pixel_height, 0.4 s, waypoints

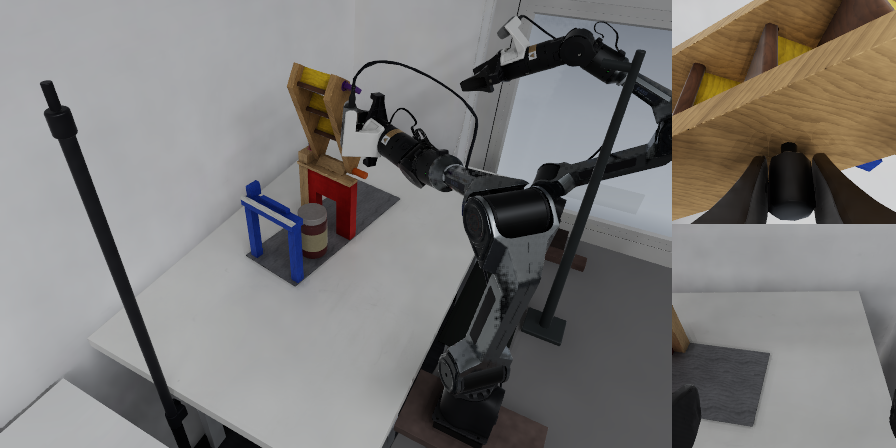R 316 426 1059, -76 48 44, 50 0 86, 88. L 41 444 891, -47 6 88, 7 -99 10, 19. Camera 775, 0 63 78, 100 0 0

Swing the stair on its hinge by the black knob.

R474078348500500500500 L360115334500502502496
